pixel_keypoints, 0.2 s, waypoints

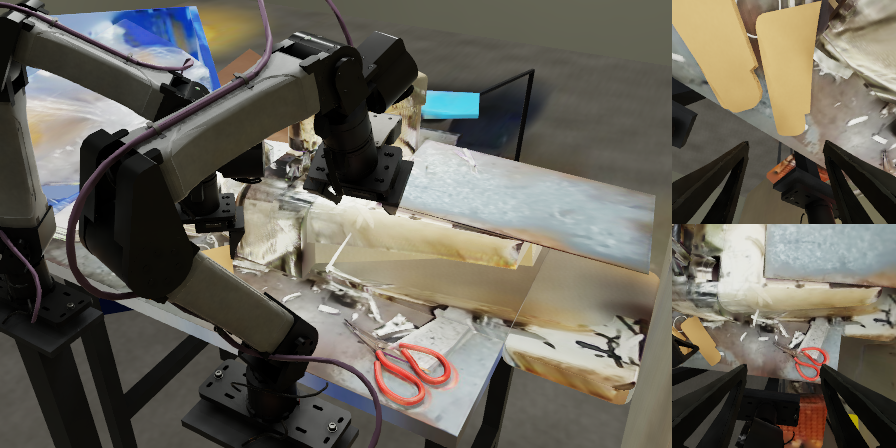R 38 -30 844, 18 51 84, 93 20 -32, 73. L -202 46 998, -1 82 57, 99 -8 13, 74. Camera 677, 0 -84 -55

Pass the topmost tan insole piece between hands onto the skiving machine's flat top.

R510377492489447495559468496 L367477506407569504344581501
